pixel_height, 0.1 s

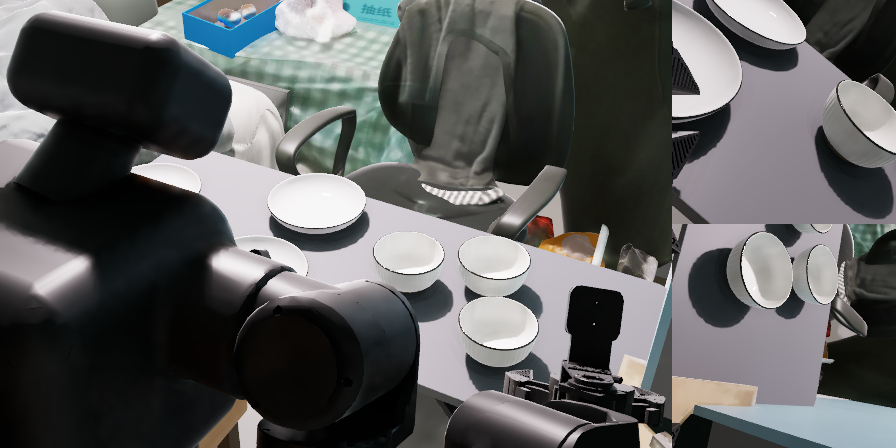R 281 717 681, 21 60 77, 97 -3 -25, 108. L -95 835 980, 43 54 72, 35 63 -69, 27. Camera 883, 0 58 81, 100 0 0

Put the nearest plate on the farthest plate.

L274298040500500500499
